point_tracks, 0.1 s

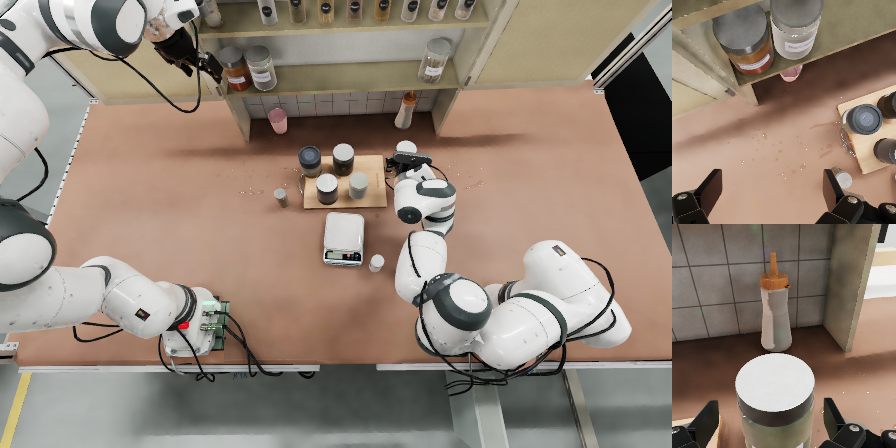R 266 -257 1096, 14 -68 72, 99 14 -7, 84. L -351 -394 771, 10 12 99, 94 31 -13, 84. Camera 1048, -1 -36 -93
0: (406.6, 174.0, 1.009)
1: (391.9, 155.0, 1.099)
2: (419.3, 158.4, 1.092)
10: (176.9, 44.6, 0.653)
11: (222.9, 82.3, 0.765)
12: (188.6, 72.9, 0.778)

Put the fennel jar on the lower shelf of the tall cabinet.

0: (405.5, 168.0, 1.036)
1: (391.1, 149.2, 1.124)
2: (418.1, 152.2, 1.117)
10: (176.9, 44.6, 0.653)
11: (222.9, 82.4, 0.765)
12: (188.5, 72.9, 0.778)
